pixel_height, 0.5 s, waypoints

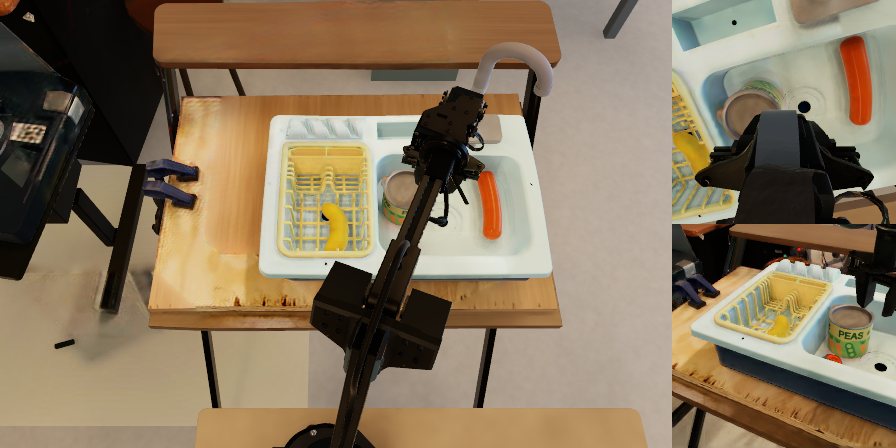R 136 633 377, 0 100 4, 96 1 -26, 26. Camera 723, 0 90 44, 100 0 0

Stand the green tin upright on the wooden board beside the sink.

R428193058497500500499
